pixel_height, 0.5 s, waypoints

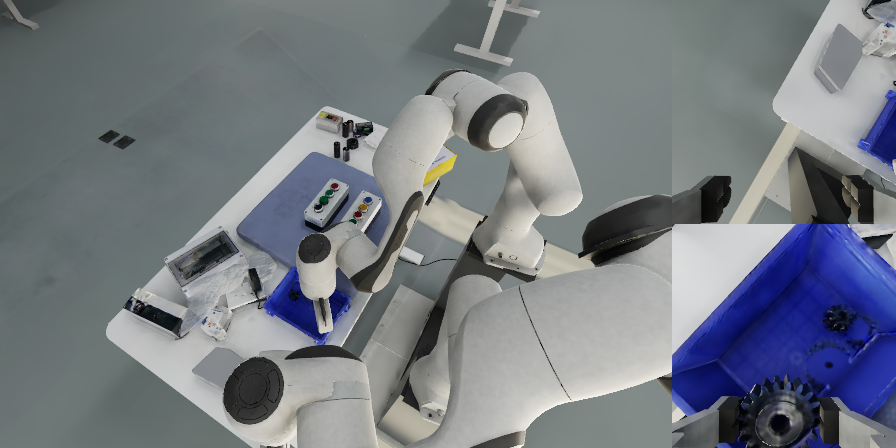R -47 921 392, 0 100 0, -20 0 98, 48. L -93 712 80, 0 100 0, 1 0 100, 75. Camera 995, 0 82 58, 100 0 0

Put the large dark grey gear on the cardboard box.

R323286137500500500494 L284422283500500500503
